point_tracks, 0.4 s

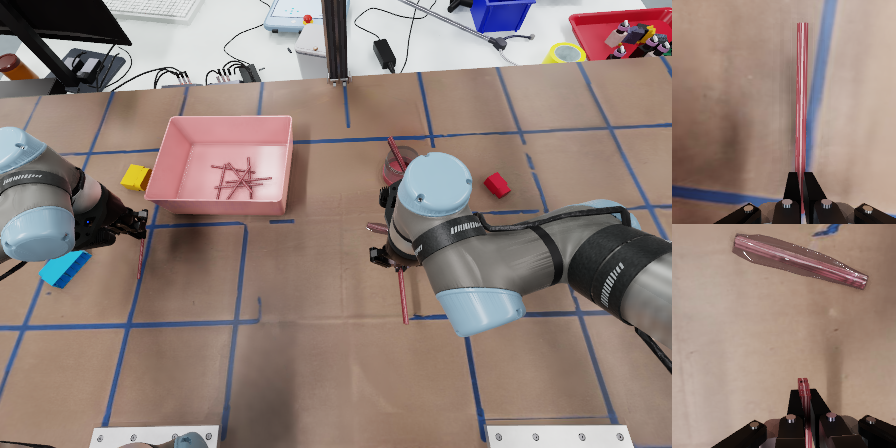R 129 84 633, 6 41 91, 100 -5 -4, 7. L -462 22 741, 6 41 91, -99 16 -1, 5. Camera 704, -5 -41 -91
0: (409.0, 244.8, 0.524)
1: (393.1, 266.0, 0.633)
2: (406.5, 265.5, 0.632)
10: (103.5, 210.5, 0.632)
11: (135.2, 234.4, 0.741)
12: (145.9, 232.6, 0.741)

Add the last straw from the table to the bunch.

0: (422.4, 245.6, 0.521)
1: (405.0, 266.6, 0.631)
2: (416.5, 266.2, 0.630)
10: (96.4, 206.2, 0.615)
11: (130.4, 231.1, 0.724)
12: (140.5, 229.5, 0.724)
